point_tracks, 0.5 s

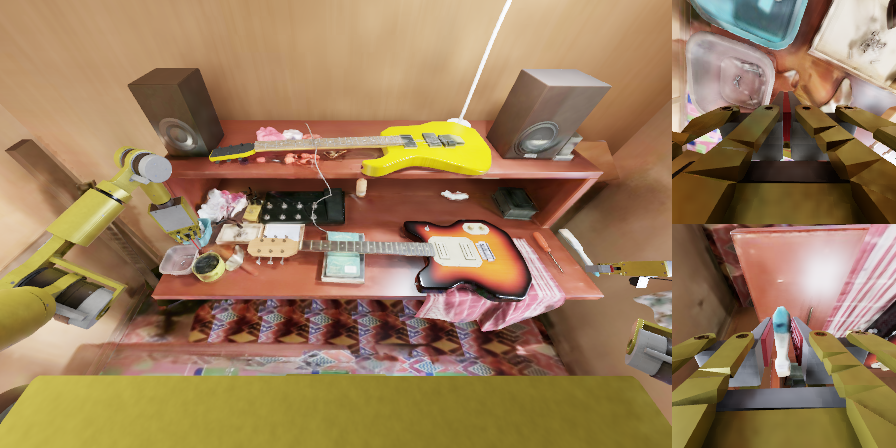R 874 151 770, 0 19 98, -100 -1 0, 19. L -492 73 811, 0 66 75, 92 -29 26, 0. Base. Head 0 49. Camera 752, 0 -66 -75
0: (642.3, 268.8, 0.652)
1: (601.2, 268.9, 0.770)
2: (589.6, 268.8, 0.770)
10: (180.0, 222.3, 0.720)
11: (200.4, 243.8, 0.813)
12: (194.3, 245.6, 0.808)
base: (0.000, 0.000, 0.000)
head: (0.000, 0.851)

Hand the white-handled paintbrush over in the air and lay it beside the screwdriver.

0: (632.4, 273.8, 0.676)
1: (593.6, 272.8, 0.793)
2: (583.5, 272.8, 0.794)
10: (185.5, 225.3, 0.756)
11: (204.5, 245.3, 0.850)
12: (198.7, 247.2, 0.844)
base: (0.000, 0.000, 0.001)
head: (0.000, 0.849)
